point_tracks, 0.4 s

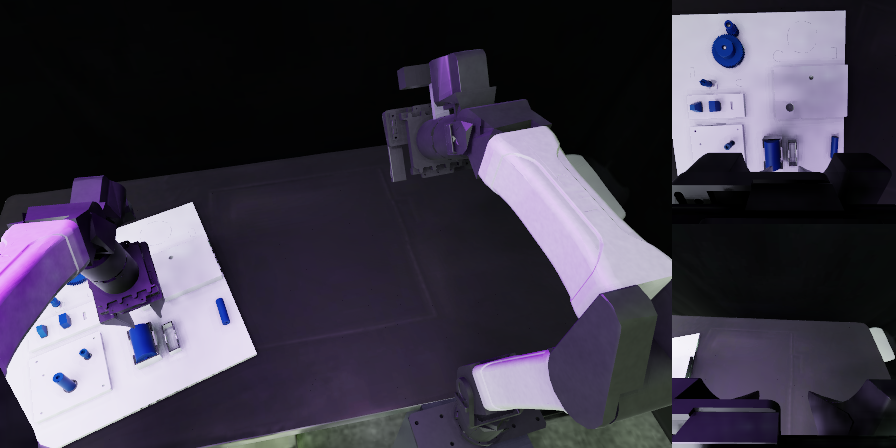R 129 -86 712, -20 -13 97, 97 -19 17, 73. L -299 147 692, -10 42 90, 90 -34 26, 39. Camera 719, 0 -63 -78
0: (449.1, 171.2, 0.595)
1: (388.6, 175.2, 0.704)
2: (442.7, 165.4, 0.720)
10: (118.3, 296.4, 0.584)
11: (163.8, 310.4, 0.700)
12: (125.5, 325.2, 0.685)

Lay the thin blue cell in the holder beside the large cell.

0: (449.1, 171.1, 0.595)
1: (388.5, 175.2, 0.704)
2: (442.8, 165.5, 0.720)
10: (163.8, 287.6, 0.589)
11: (198.2, 304.8, 0.703)
12: (166.0, 317.2, 0.690)
